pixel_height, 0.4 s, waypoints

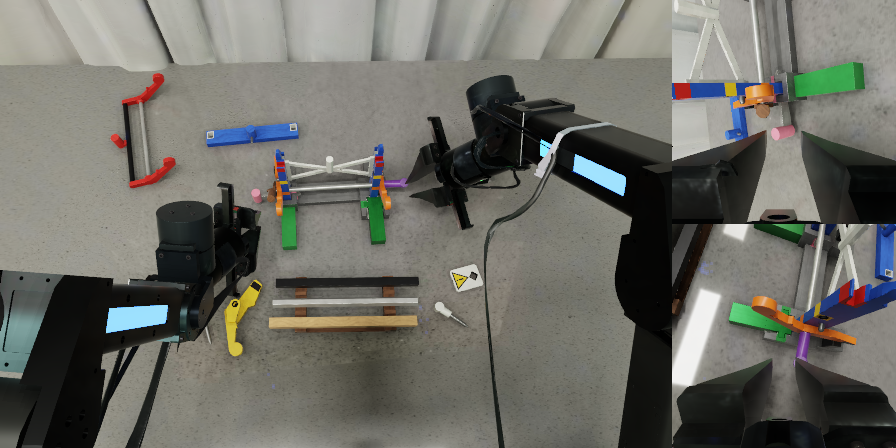R 125 674 335, -53 84 9, -24 -25 94, 20. L -121 668 274, 31 66 69, -5 73 -68, 25. Camera 761, 0 93 38, 100 0 0

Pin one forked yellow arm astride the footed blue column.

R423208094504461494499 L248261088483516530505
